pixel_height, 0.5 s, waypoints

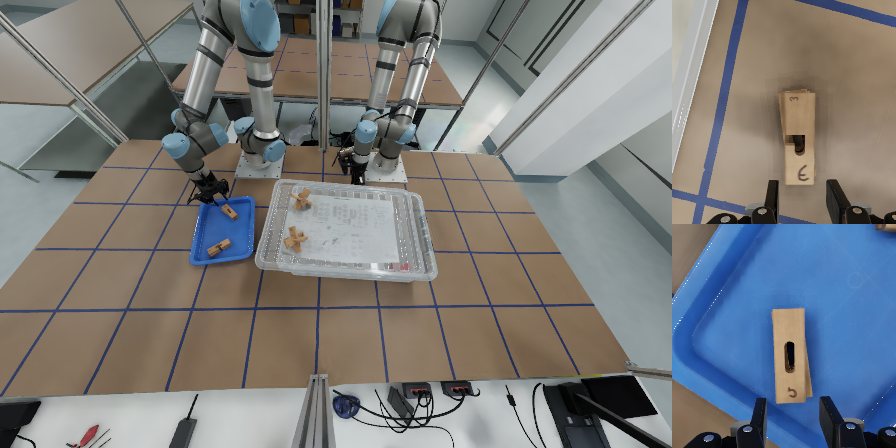R -489 737 526, 0 100 0, -68 0 -73, 42. L 142 736 656, 0 100 0, -28 0 96, 38. Camera 819, 5 87 50, 100 -6 0

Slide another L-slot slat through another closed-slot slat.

R225207037500499500501 L353191035500501500501
